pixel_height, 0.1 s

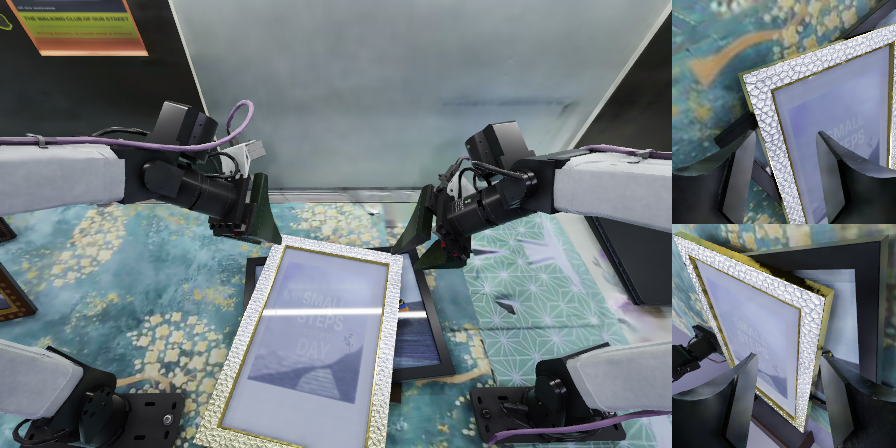R 128 455 305, -61 77 19, 75 64 -18, 51. L -116 453 339, 62 73 28, 77 -50 -38, 50. Camera 548, 1 78 63, 100 -1 0

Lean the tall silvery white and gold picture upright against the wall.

R408262076498501497499 L265245073500500506499
